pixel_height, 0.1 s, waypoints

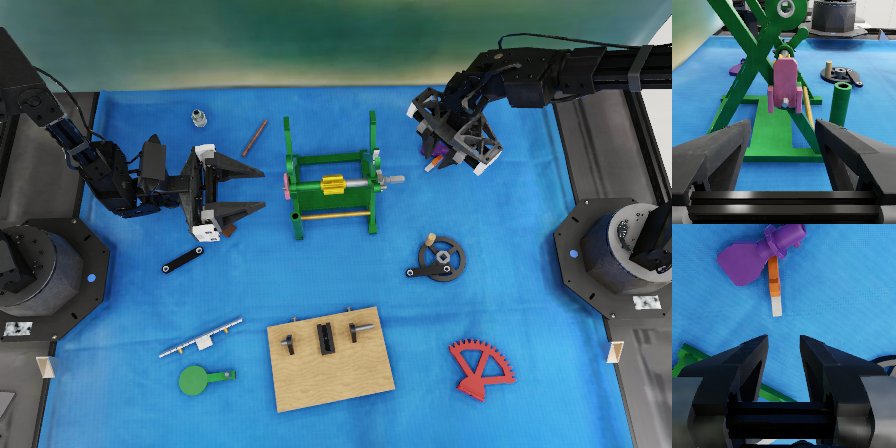R 175 701 393, -7 100 -4, 69 2 -72, 23. L -129 683 323, 100 0 8, 8 -1 -100, 48. Camera 771, 0 93 36, 100 0 0

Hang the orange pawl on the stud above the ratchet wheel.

R437154068502494497501 L255188089501501500499
